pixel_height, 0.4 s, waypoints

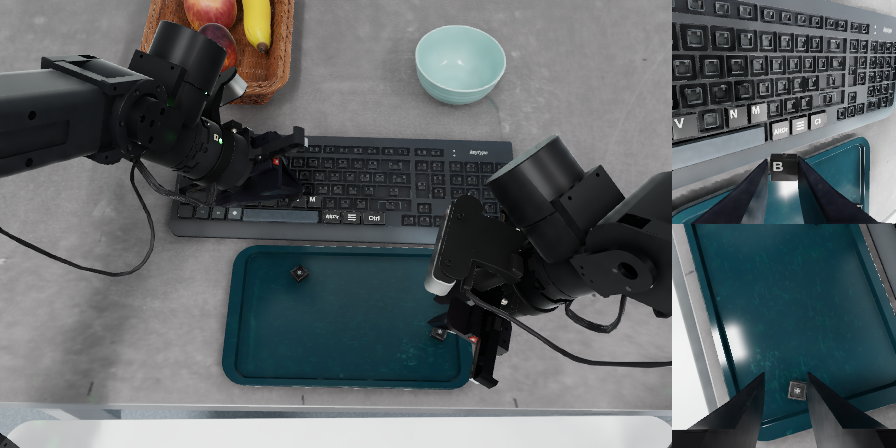R 106 539 201, -48 87 7, 31 9 95, 24. L -53 542 345, 61 78 15, 80 -60 -8, 14. Camera 623, 0 87 48, 100 0 0

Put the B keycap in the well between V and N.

R450316069496507476499 L284186059503498521494
